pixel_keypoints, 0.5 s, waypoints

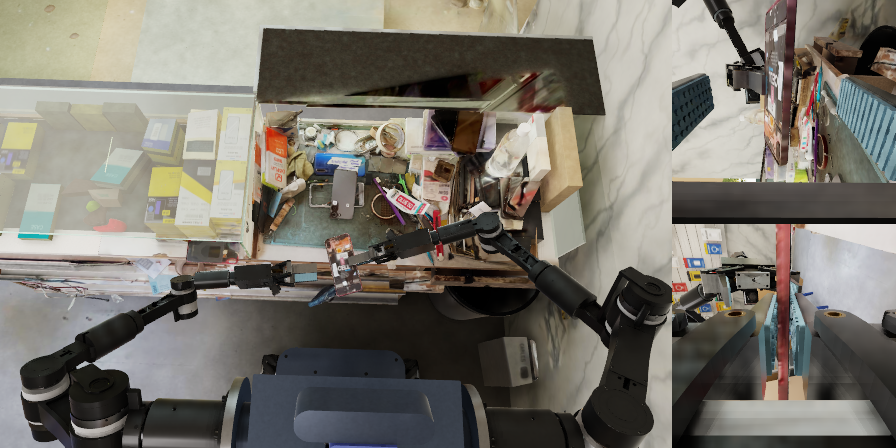R 50 97 1231, -93 29 22, 30 24 92, 8. L -52 127 1231, 100 -7 5, -3 35 94, 79. Camera 1330, 1 -32 -95

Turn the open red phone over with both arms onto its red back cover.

R563536500518554503521556497 L447586537494573512481564508
